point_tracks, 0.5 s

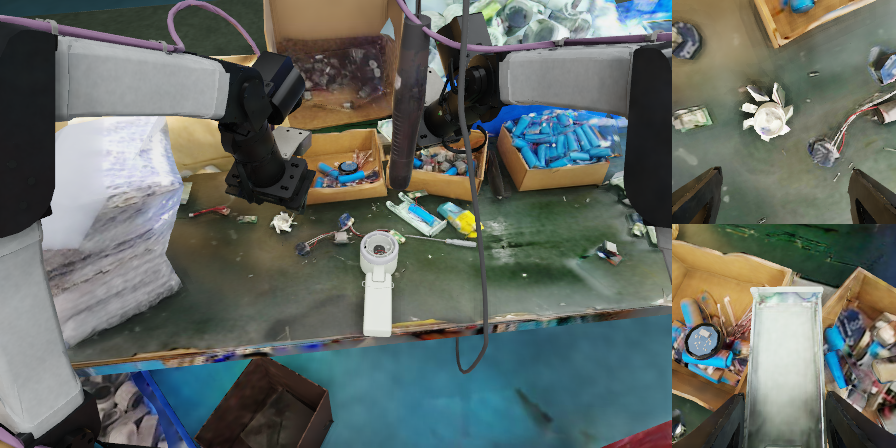R 125 -144 739, -36 14 92, 89 -25 39, 42. L -87 -33 681, 13 46 88, 93 24 -26, 65. Camera 569, -4 -66 -75
0: (452.8, 112.3, 0.629)
1: (394.4, 142.4, 0.727)
2: (424.3, 136.1, 0.752)
10: (258.5, 157.0, 0.575)
11: (305.6, 208.9, 0.670)
12: (256.3, 196.5, 0.692)

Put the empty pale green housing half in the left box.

0: (431.2, 102.7, 0.652)
1: (373.6, 134.2, 0.738)
2: (380.3, 130.2, 0.751)
10: (258.5, 156.9, 0.575)
11: (306.0, 209.0, 0.669)
12: (256.0, 196.4, 0.692)
